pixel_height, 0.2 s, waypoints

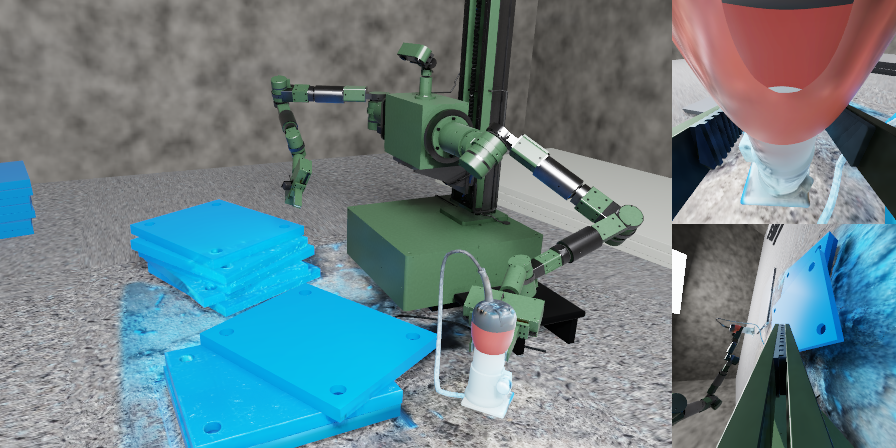R -125 597 1829, 3 37 -93, -38 86 33, 0. L 307 635 1022, -43 27 -86, -90 -2 44, 64. Camera 965, 0 34 94, 100 0 0

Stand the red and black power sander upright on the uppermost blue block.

R298204368 L485347324501502497459
